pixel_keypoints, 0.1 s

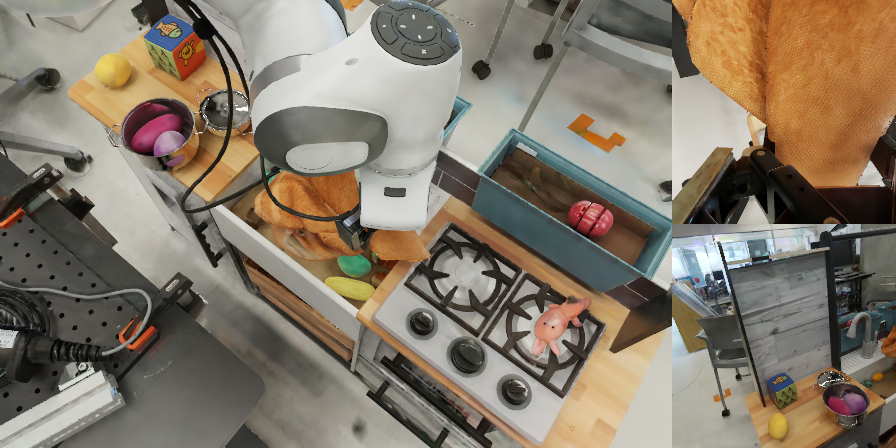R 62 5 683, 0 43 90, 75 -59 28, 66. Camera 766, 0 -44 -90

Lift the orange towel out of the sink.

R625491436589565456618541435
